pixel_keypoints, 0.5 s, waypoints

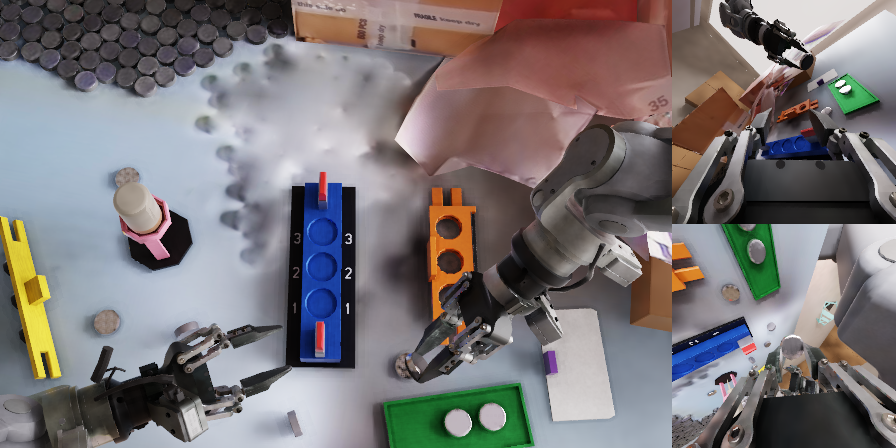R 97 156 800, -59 66 46, 10 63 -77, 33. L -66 143 809, 91 -28 30, 17 92 36, 52. Camera 1002, 0 -34 -94

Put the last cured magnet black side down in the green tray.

R617714525588757557587780595 L266682513348704569354614591
